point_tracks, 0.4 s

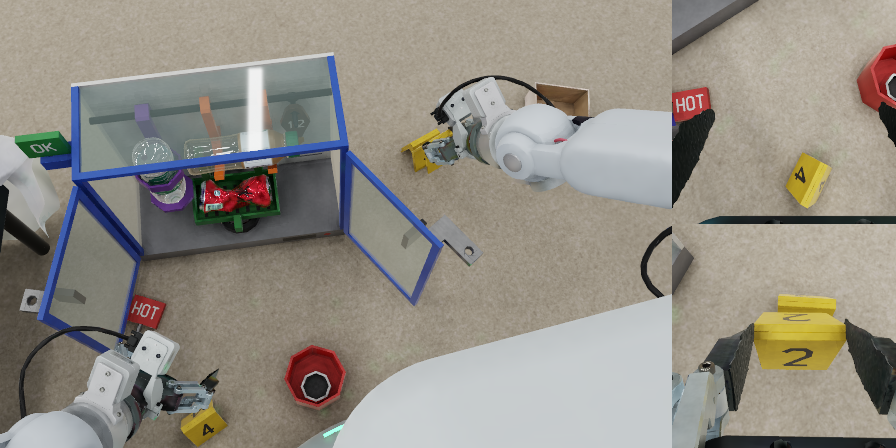R 171 -142 1151, -28 -13 95, 83 -52 18, 58. L -211 186 967, 26 -19 95, 89 43 -16, 100. Camera 1172, 0 -35 -94
0: (471.7, 140.3, 1.037)
1: (419.3, 150.9, 1.144)
2: (456.7, 127.7, 1.158)
10: (141.5, 391.5, 0.853)
11: (223.5, 375.5, 0.957)
12: (150.4, 336.4, 0.976)

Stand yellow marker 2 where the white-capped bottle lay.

0: (493.2, 216.3, 1.000)
1: (444.3, 217.2, 1.109)
2: (460.7, 203.3, 1.117)
10: (181.0, 374.8, 0.884)
11: (261.8, 378.9, 0.974)
12: (209.4, 321.9, 1.006)
